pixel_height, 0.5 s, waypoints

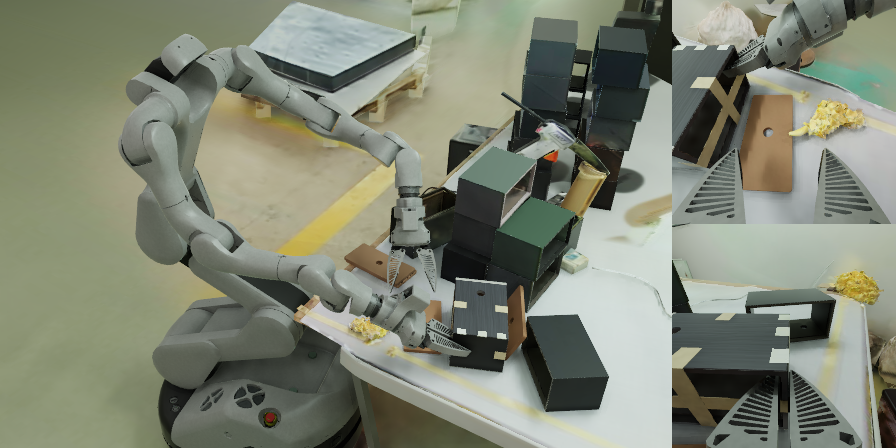R 305 1204 1232, 88 45 -10, -12 1 -99, 12. L 200 1193 1442, 2 77 -64, -99 8 6, 105. Camera 1264, 0 56 83, 100 0 0

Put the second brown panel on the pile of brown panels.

R465353061500501500488 L412289071500500500501
